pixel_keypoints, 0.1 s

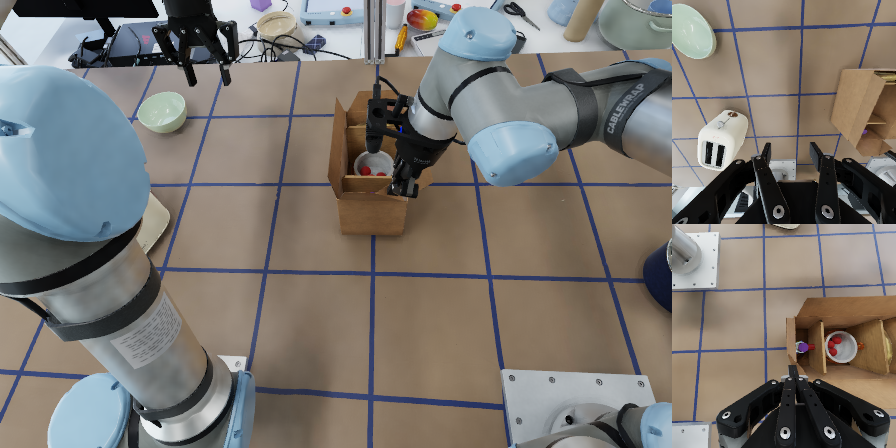R 106 -63 684, -18 47 87, 8 -87 49, 0. L -232 -263 692, 5 73 68, 99 3 -11, 62. Camera 775, -8 -49 -87

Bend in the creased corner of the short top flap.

R577383513554450513554441509 L354178500395286501355287500
